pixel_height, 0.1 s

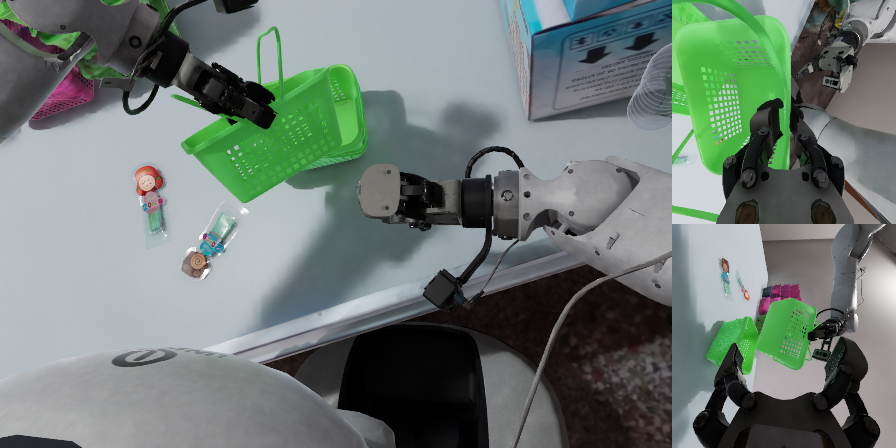R -158 630 163, -100 -1 6, 1 -100 0, 119. L -270 566 266, 58 76 -29, 59 -63 -51, 9. Camera 878, -29 93 21, 95 30 0

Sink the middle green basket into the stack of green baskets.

R368205248500500500502 L267114303512513509491
